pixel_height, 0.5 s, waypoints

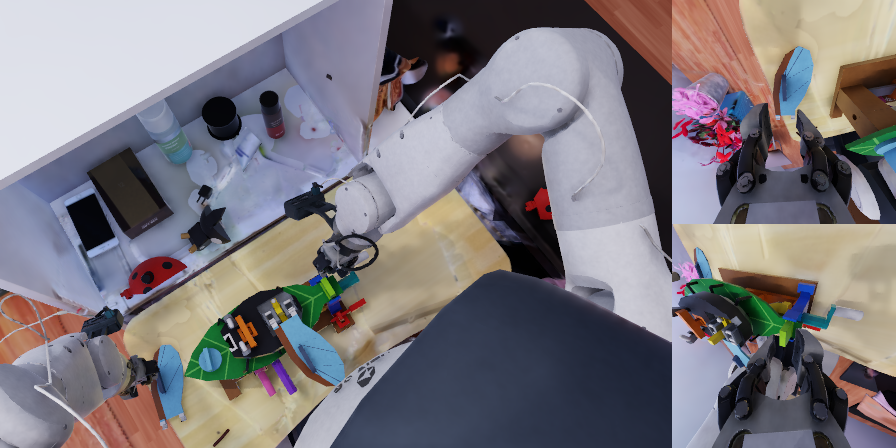R -16 992 222, -31 92 -22, 76 38 52, 23. L -361 1081 35, 6 100 0, 92 -5 38, 33. Camera 1150, 0 95 30, 100 0 0

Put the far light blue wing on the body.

R332258145498500504501 L150378044500500500501
